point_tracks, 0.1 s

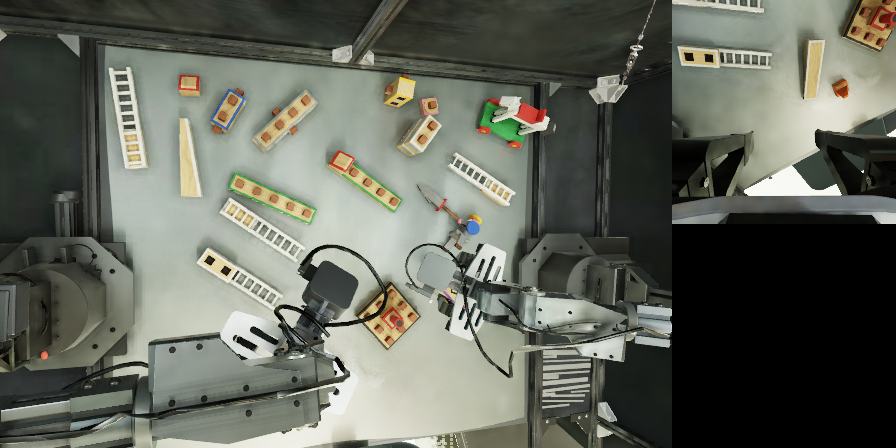R 205 105 705, -22 -5 97, -38 92 -4, 53. L -76 173 494, -19 21 96, 87 48 6, 54. Camera 711, 24 3 -97
0: (487.8, 296.8, 0.588)
1: (455.8, 262.8, 0.706)
2: (440.9, 299.9, 0.704)
10: (281.7, 373.7, 0.379)
11: (302.1, 372.3, 0.496)
12: (250.8, 345.5, 0.492)

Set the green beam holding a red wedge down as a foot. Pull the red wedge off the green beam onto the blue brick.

0: (480.5, 281.5, 0.568)
1: (436.4, 246.7, 0.680)
2: (438.2, 287.9, 0.686)
10: (321.7, 302.2, 0.390)
11: (344.5, 312.0, 0.508)
12: (287.9, 306.7, 0.503)
